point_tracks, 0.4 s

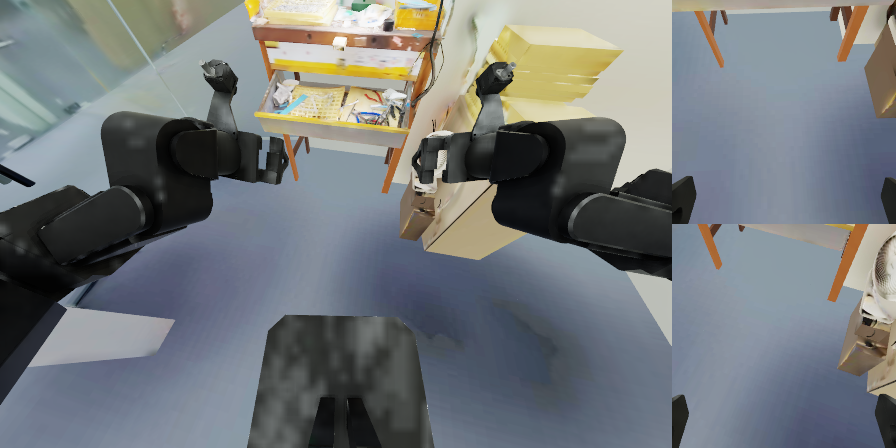R 196 -121 347, -11 -30 95, 99 -12 8, 99. L -142 -125 349, 19 -29 94, 97 21 -13, 99. Base. Camera 505, 0 -52 -85
0: (504.8, 155.3, 0.233)
1: (411.2, 161.8, 0.342)
2: (472.3, 155.4, 0.351)
10: (204.9, 151.8, 0.236)
11: (289.4, 162.1, 0.341)
12: (230.5, 151.6, 0.356)
base: (0.000, 0.000, 0.000)

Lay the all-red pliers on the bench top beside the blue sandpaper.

0: (504.7, 155.7, 0.233)
1: (411.1, 162.0, 0.342)
2: (472.2, 155.7, 0.351)
10: (205.1, 152.3, 0.236)
11: (289.5, 162.4, 0.341)
12: (230.6, 151.9, 0.356)
base: (0.008, 0.003, -0.001)
